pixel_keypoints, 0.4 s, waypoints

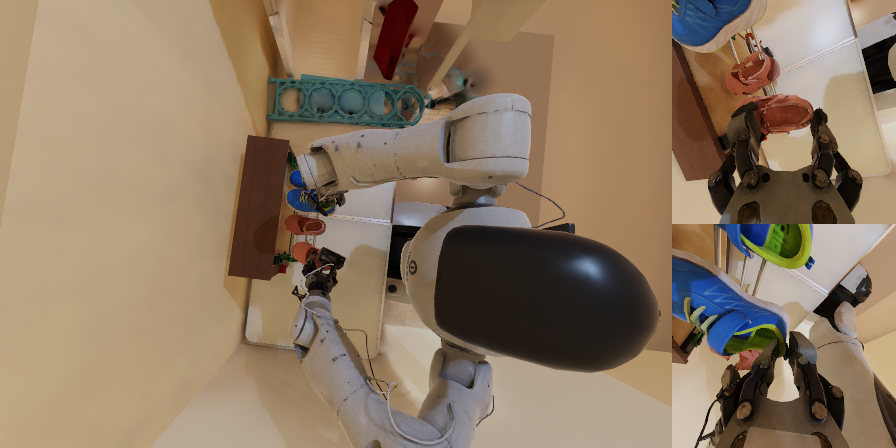R -6 -74 815, 8 21 98, 92 -38 1, 12. L -42 117 828, 6 -55 83, 88 42 22, 68. Camera 1189, 0 -4 -100

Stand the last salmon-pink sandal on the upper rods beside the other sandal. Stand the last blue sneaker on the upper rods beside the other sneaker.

R491447567492467557498463557 L481586511489546503471541512
